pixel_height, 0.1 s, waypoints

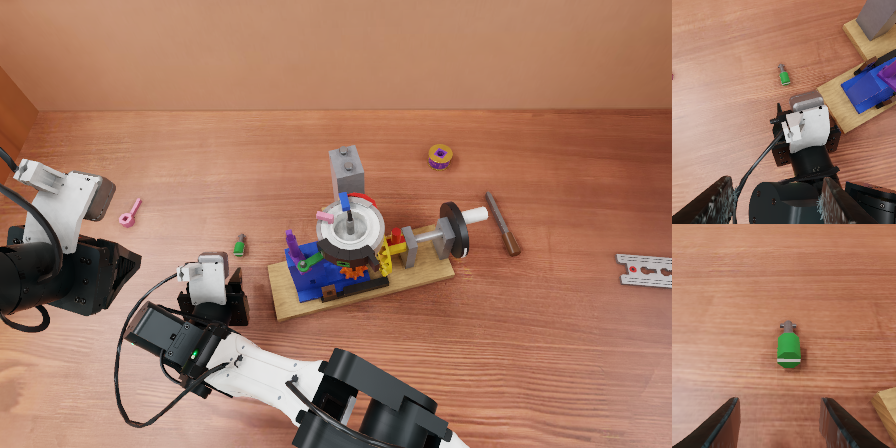R -232 707 306, 1 44 90, 100 1 -1, 39. L -277 445 218, 17 82 55, 96 0 -29, 42. Camera 754, -5 87 49, 100 6 0

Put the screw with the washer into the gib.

R229277042500500499501 L114257309500499500501
